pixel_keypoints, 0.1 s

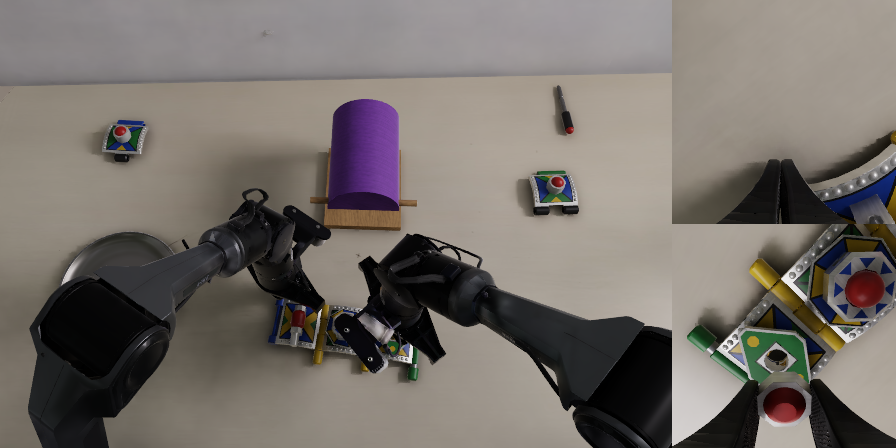R 86 142 807, 3 42 91, -57 -74 36, 28. L -83 104 894, 3 44 90, 78 55 -30, 0. Camera 872, -3 -43 -90

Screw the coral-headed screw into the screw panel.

R565618513563662517555646504 L439557505453604505443593504
